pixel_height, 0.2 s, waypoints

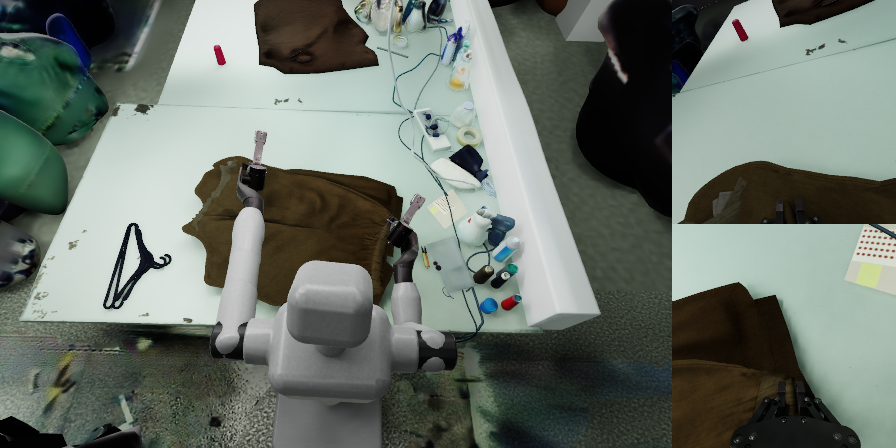R 274 1241 710, 15 76 63, 83 25 -50, 13. L -324 1156 926, -25 63 74, 95 31 6, 14. Camera 1288, 2 87 49, 100 -2 0

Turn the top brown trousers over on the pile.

R396221050501499501487 L254167125498501499486
